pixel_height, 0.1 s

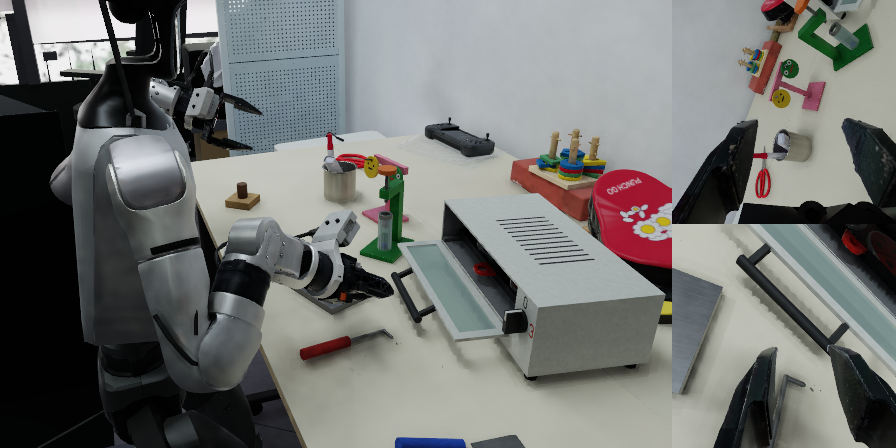R 57 450 745, 72 53 45, 69 -43 -59, 35. L -149 308 1060, 94 35 0, -30 81 -50, 59. Camera 510, 0 42 91, 100 0 0

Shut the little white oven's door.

R383290061484488494499 L251130202500500500501
